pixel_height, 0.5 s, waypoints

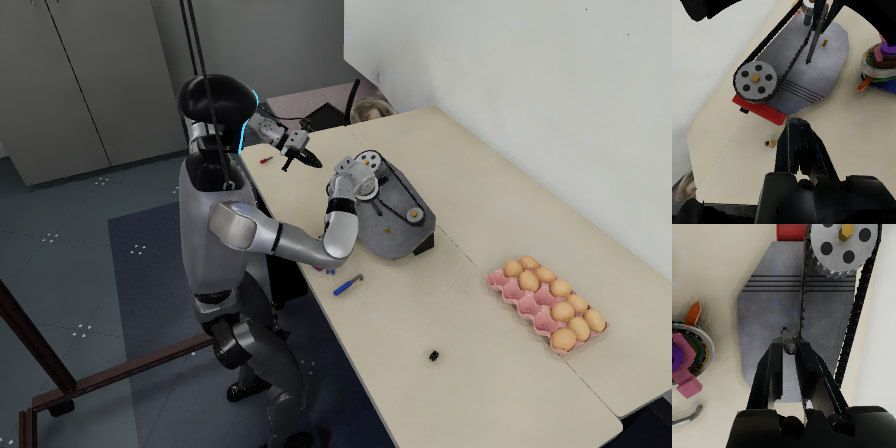R 82 735 905, 16 80 57, 74 -48 46, 11. L -49 724 1032, 83 54 -17, -45 44 -78, 0. Camera 863, 0 67 74, 100 0 0

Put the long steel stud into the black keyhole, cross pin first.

R371201116500499500489 L318165139500500500500
